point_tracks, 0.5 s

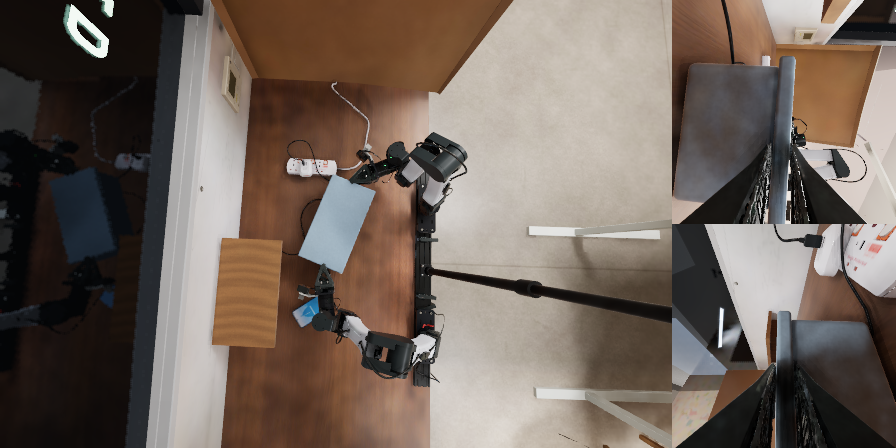R 64 -164 1019, -93 37 4, 6 4 100, 18. L -47 162 989, -9 -98 16, -2 -16 -99, 18. Camera 1122, 0 -11 -99
0: (382.6, 168.5, 1.014)
1: (352.9, 179.6, 1.000)
2: (352.9, 181.6, 1.038)
10: (326.1, 302.0, 0.969)
11: (322.9, 268.3, 0.970)
12: (323.6, 268.3, 1.007)

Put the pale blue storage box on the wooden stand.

0: (383.0, 168.4, 0.979)
1: (354.8, 184.7, 0.967)
2: (354.4, 185.6, 0.987)
10: (327.5, 305.9, 0.925)
11: (326.6, 270.5, 0.932)
12: (326.5, 270.3, 0.951)
